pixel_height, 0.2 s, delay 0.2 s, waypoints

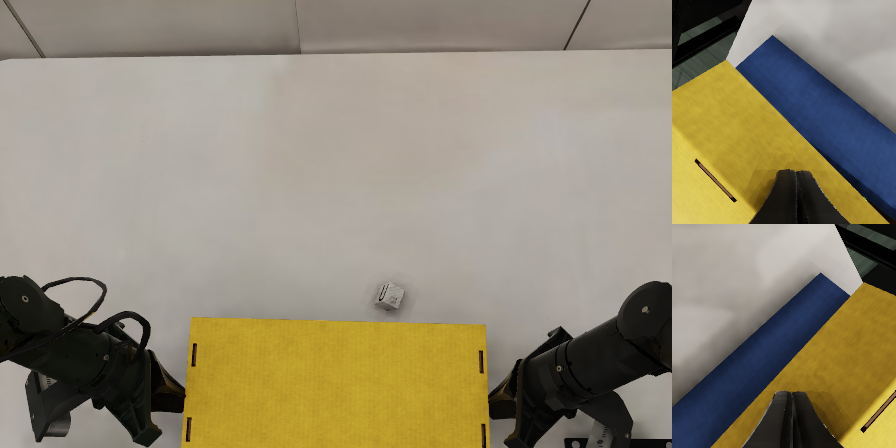R 160 776 114, -51 84 -17, -47 -44 -76, 0. L -191 754 122, 52 84 -19, -45 45 77, 0. Camera 857, -2 92 40, 100 2 0

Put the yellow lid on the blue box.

R487403081488501503500 L179398086490499498500
